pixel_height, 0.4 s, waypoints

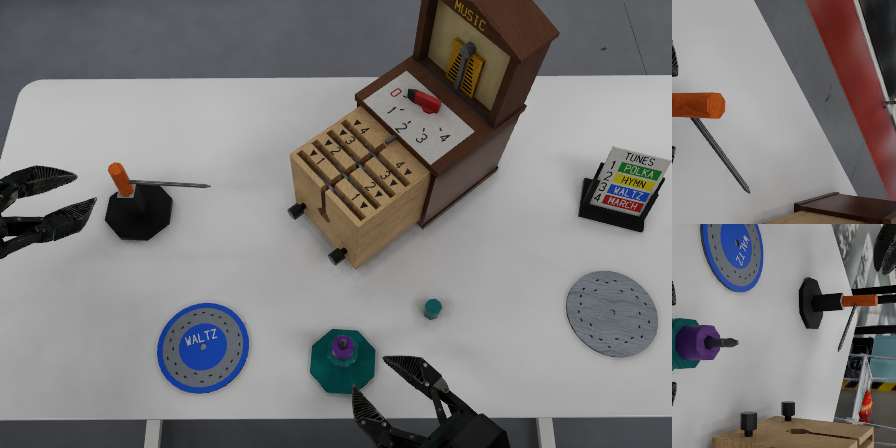R 40 759 161, -61 38 70, 76 0 65, 47. L -348 715 399, 62 48 62, 68 5 -73, 44. Camera 858, -1 90 44, 100 1 0

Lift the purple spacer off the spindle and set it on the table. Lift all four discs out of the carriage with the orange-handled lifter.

R373375100500500500501 L079187143500500500501
